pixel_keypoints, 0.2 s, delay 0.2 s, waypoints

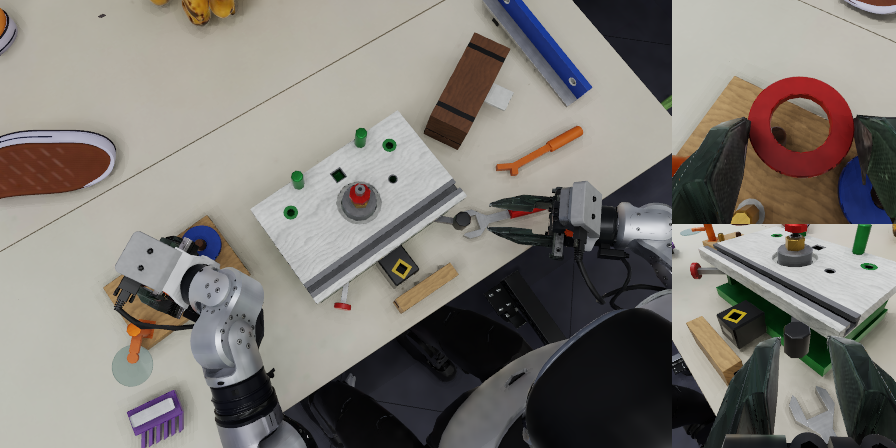R 203 -8 697, -96 -9 28, 16 -96 25, 27. L -237 54 714, -73 -16 67, 41 -88 23, 55. Camera 771, 1 -25 -97

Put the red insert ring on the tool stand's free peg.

R764502500659520499662462501 L367601514318555502306592515
